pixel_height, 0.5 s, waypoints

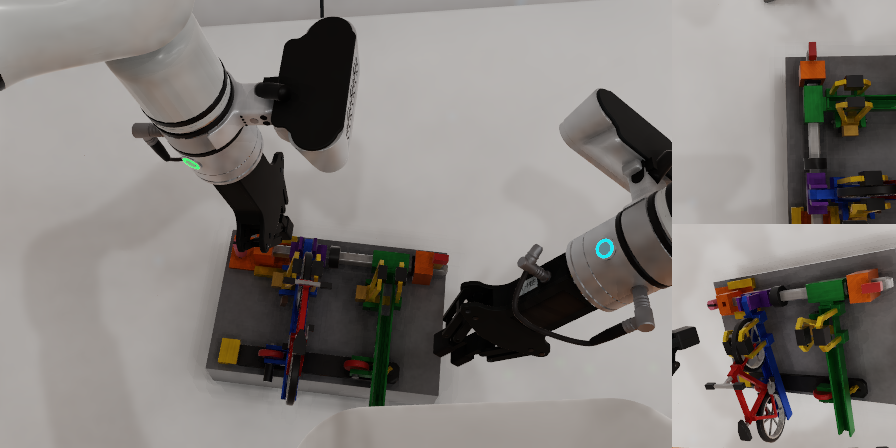R 97 593 168, -60 79 -15, 79 55 -25, 13. L -49 598 276, 22 98 0, -12 3 -99, 0. Camera 753, 0 91 43, 100 0 0

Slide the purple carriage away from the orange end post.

R455347160500500500499 L281234112498500501500
